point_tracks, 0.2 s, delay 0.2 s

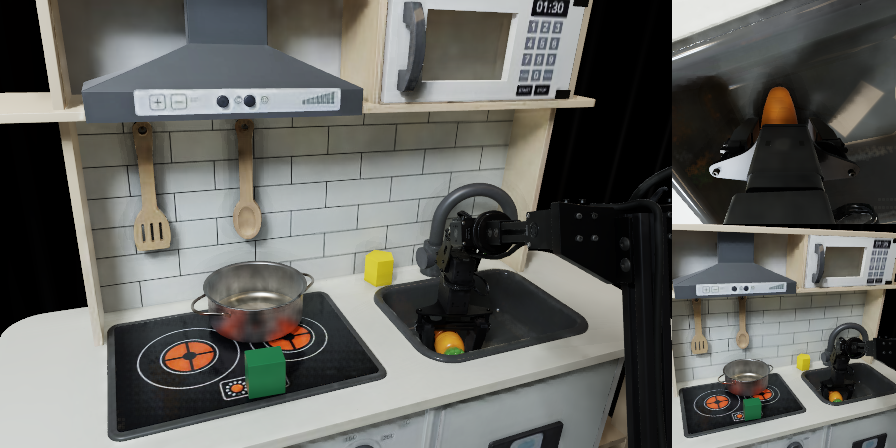R 151 161 693, -4 93 36, 100 1 10, 51. Camera 356, 4 -93 -37
0: (461.6, 263.5, 0.650)
1: (423.6, 345.5, 0.690)
2: (475.5, 344.8, 0.697)

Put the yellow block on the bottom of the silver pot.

0: (464.0, 210.0, 0.622)
1: (423.9, 297.5, 0.665)
2: (477.7, 297.3, 0.672)
